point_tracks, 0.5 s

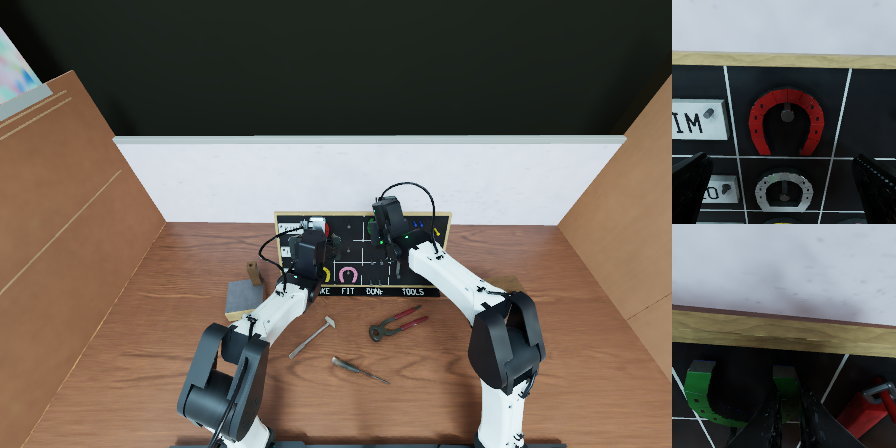R 151 5 836, 7 -21 97, 99 -11 -9, 12. L -56 41 815, 2 -43 90, 100 0 -2, 83. Camera 849, -2 -70 -72
0: (390.8, 235.7, 0.719)
1: (380.6, 226.2, 0.837)
2: (391.2, 225.0, 0.834)
10: (313.0, 260.4, 0.707)
11: (334.4, 237.9, 0.814)
12: (299.5, 237.9, 0.816)

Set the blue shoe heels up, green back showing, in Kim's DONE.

0: (391.5, 237.4, 0.722)
1: (383.2, 228.2, 0.841)
2: (389.8, 227.5, 0.839)
10: (313.0, 260.4, 0.707)
11: (334.5, 237.9, 0.814)
12: (299.2, 237.9, 0.816)
